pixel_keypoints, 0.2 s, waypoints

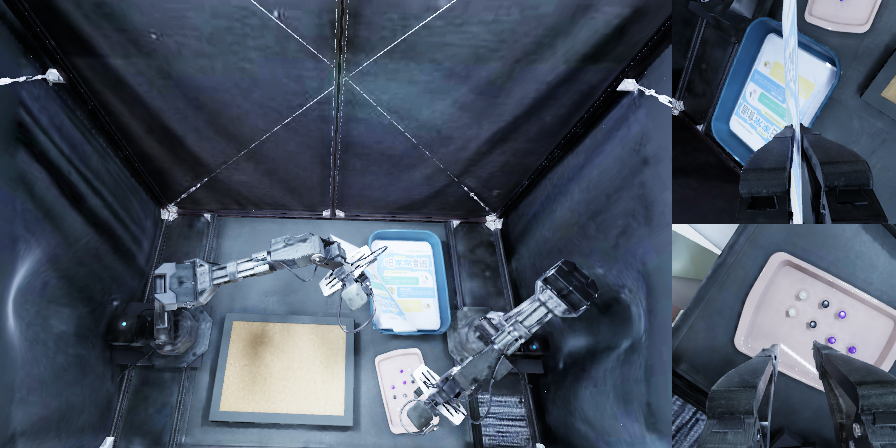R 228 475 1008, -27 59 76, -63 -71 33, 26. L 77 154 968, 55 47 69, -76 63 18, 1. Camera 1238, 3 -44 -90

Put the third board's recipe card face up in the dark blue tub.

R607749500592779499578753501 L521534559548569536551564535
